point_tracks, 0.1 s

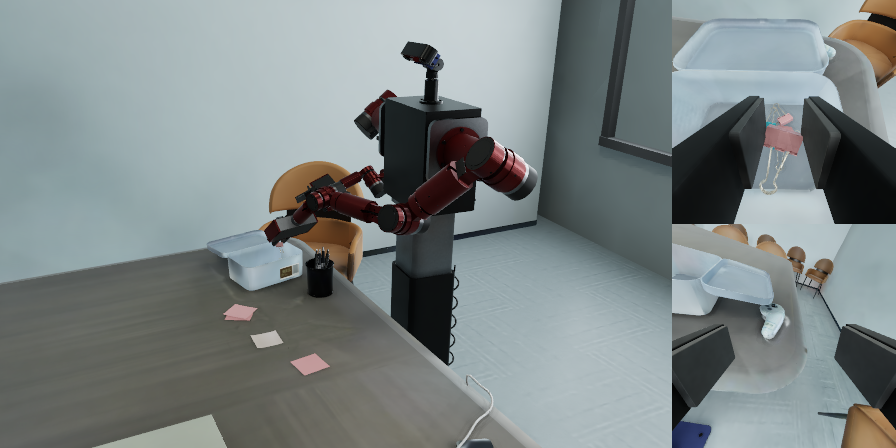R -121 -71 2383, -87 47 -16, -43 -55 71, 78. L -190 52 2095, -46 43 78, 79 -21 58, 25. Camera 890, 0 -94 -34
0: (331.7, 190.4, 2.402)
1: (309.1, 212.0, 2.348)
2: (298.9, 198.2, 2.418)
10: (293.2, 224.1, 2.002)
11: (284.2, 238.1, 2.108)
12: (272.8, 241.2, 2.082)

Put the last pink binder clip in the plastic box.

10: (293.4, 228.1, 2.006)
11: (281.4, 242.9, 2.106)
12: (276.3, 244.3, 2.094)
